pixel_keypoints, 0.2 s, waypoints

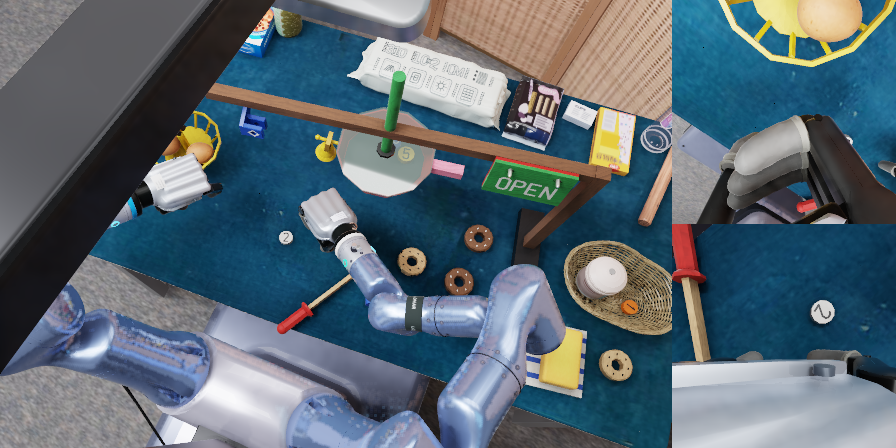R -38 24 1079, -29 47 83, -52 -81 28, 40, tips -23 77 135, -29 134 135, -29 83 76, -47 87 73, -63 88 64. L -266 -46 1028, 10 39 92, 90 -42 8, 41, tips 33 79 135, 38 138 133, 36 85 76, 53 87 71, 70 91 66. Camera 1083, 0 -35 -94

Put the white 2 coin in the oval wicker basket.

R488468507481534505463495506t500500500i500500500 L337418499377452500344474499t500501500i500499500
